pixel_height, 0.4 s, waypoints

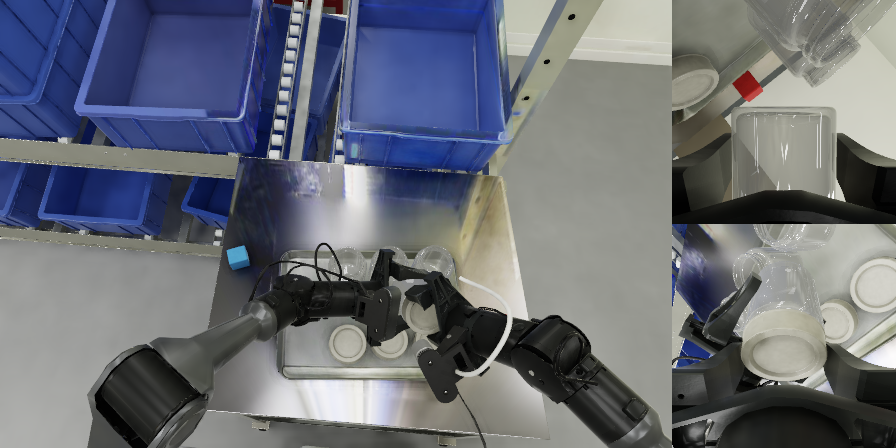R 145 628 182, -39 81 43, 47 58 -66, 72. L 144 684 228, 93 34 13, 12 -62 78, 74. Camera 819, 1 88 48, 100 -1 0

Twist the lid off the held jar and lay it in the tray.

R429318195500473478486 L415289137501506513483
